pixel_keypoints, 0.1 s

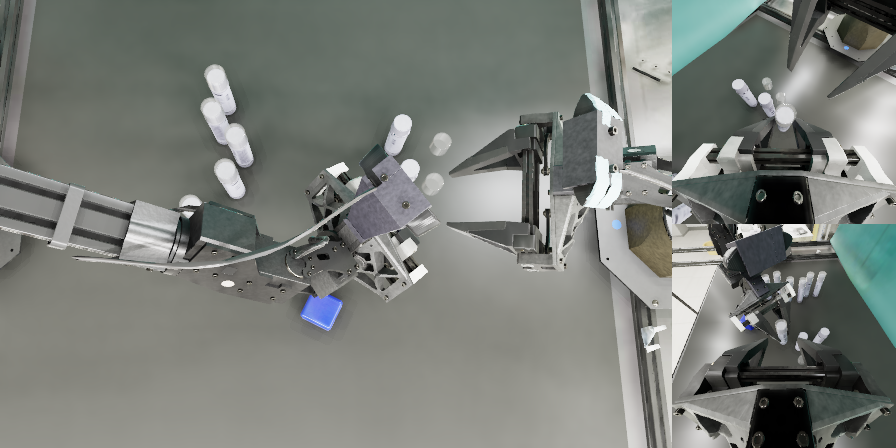R 134 -29 547, -87 2 49, 9 -97 21, 49. L 75 -15 613, 58 -31 75, 59 79 -14, 22. Camera 677, 4 -21 -98

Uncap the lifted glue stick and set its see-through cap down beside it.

R750450500624510499627411501 L506530505571496506555464503
